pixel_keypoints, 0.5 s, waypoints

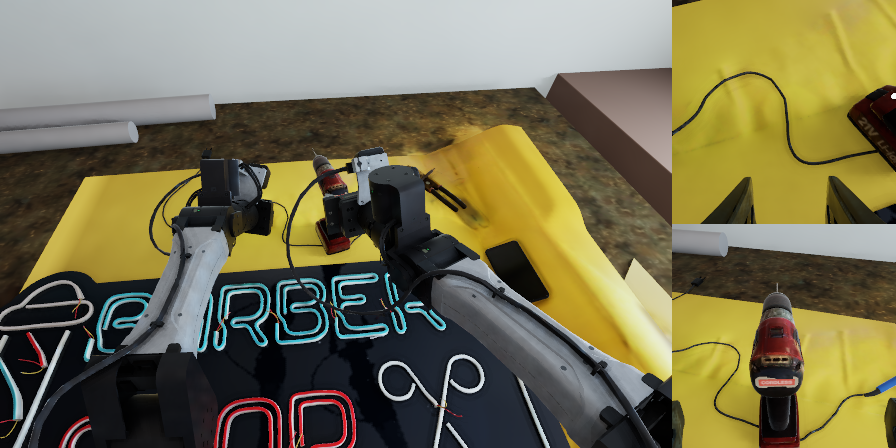R 33 -56 617, -30 -45 84, 95 -26 20, 97. L -160 -26 733, 15 -12 98, 98 14 -14, 36. Camera 706, 0 -65 -76

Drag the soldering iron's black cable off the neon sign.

R544499504485466502549442504 L401486487438481489414475489
